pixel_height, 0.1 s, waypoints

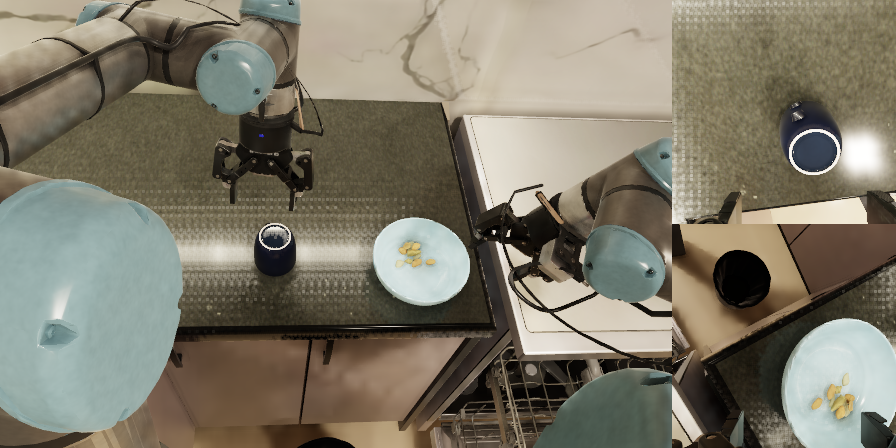R 315 711 431, -33 93 15, -84 -36 40, 85. L -55 690 500, -3 96 -29, 100 0 -9, 88. Camera 849, 7 82 56, 100 -9 0

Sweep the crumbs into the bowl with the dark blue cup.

R495258144500500499503 L263205159500500500500
